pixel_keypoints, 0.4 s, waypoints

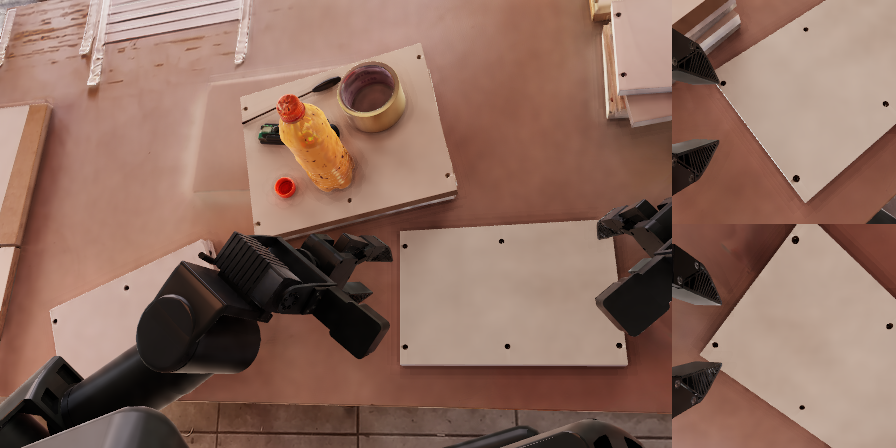R 368 32 796, 2 10 99, -64 -76 9, 53. L 52 67 870, 53 6 85, -49 84 25, 51. Camera 902, -28 -33 -90

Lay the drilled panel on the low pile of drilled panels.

R840538498809577498772516498 L498570505528601506556536504
